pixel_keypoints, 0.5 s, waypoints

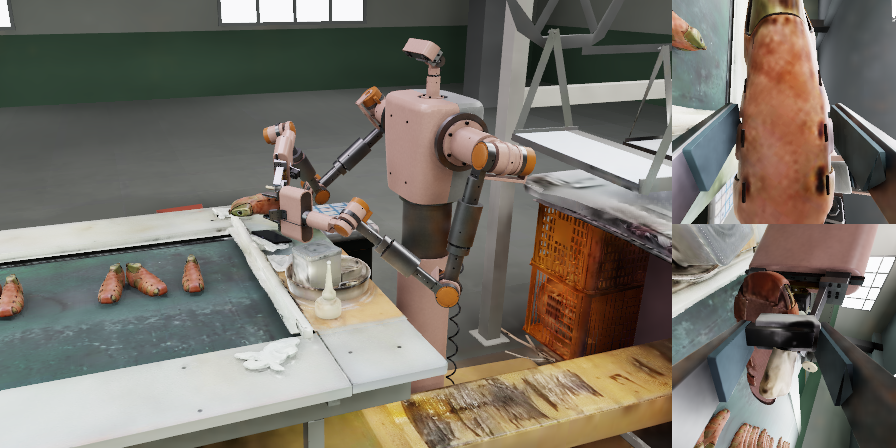R -170 -103 1884, -8 70 -71, 2 -71 -71, 42. L -195 -53 1848, -73 -22 64, -2 -94 -34, 60. Camera 827, 0 -94 -34

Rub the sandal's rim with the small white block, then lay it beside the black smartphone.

R443408499438450491437443507 L461486501433462506433482498
